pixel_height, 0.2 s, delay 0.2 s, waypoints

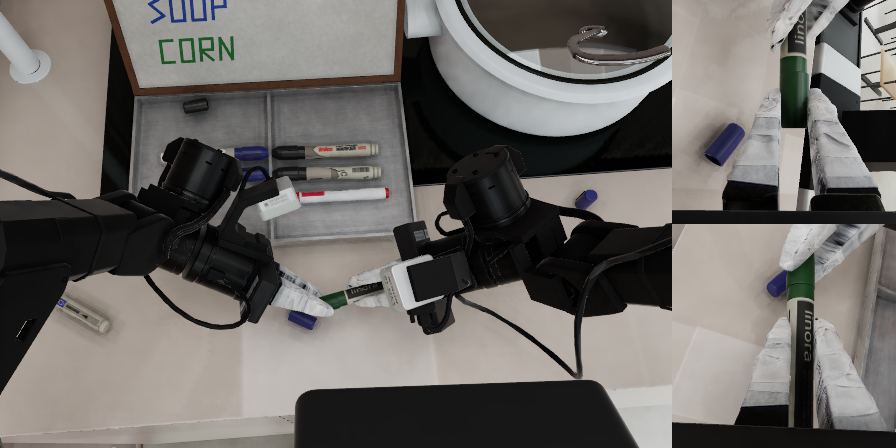R 28 603 146, -83 55 -10, -28 -25 93, 15. L -18 603 137, 86 45 -24, 18 -71 -68, 17. Camera 684, 0 94 35, 100 0 0

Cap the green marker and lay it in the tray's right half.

R362293082500499501485 L320301082500500500513
